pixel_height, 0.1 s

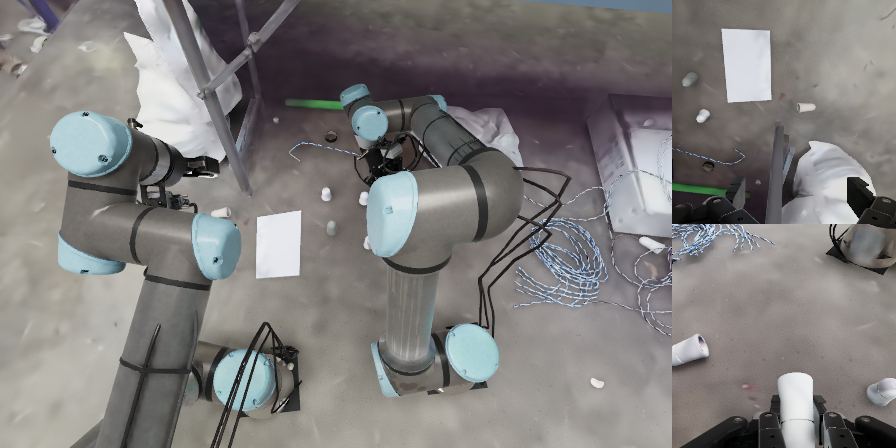R 145 897 583, 37 83 -42, -74 -1 -67, 29. L -312 579 429, -6 87 50, -100 -1 -10, 88. Camera 1007, -2 88 47, 100 2 0

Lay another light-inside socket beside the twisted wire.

R391192113492500491471
